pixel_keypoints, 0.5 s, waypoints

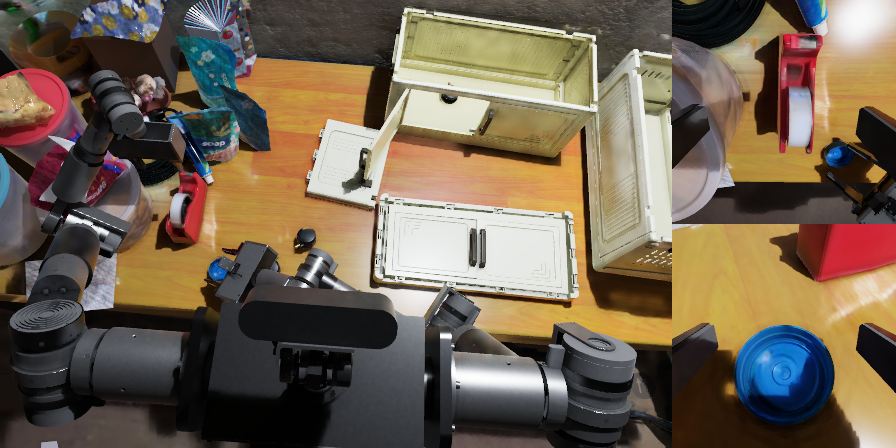R -294 105 1233, -74 -11 66, 42 -84 33, 79. L -404 -133 1143, -1 36 93, 100 7 -2, 80. Camera 1236, 2 -35 -93

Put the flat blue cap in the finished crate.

R415580520376591520394544518 L308374500
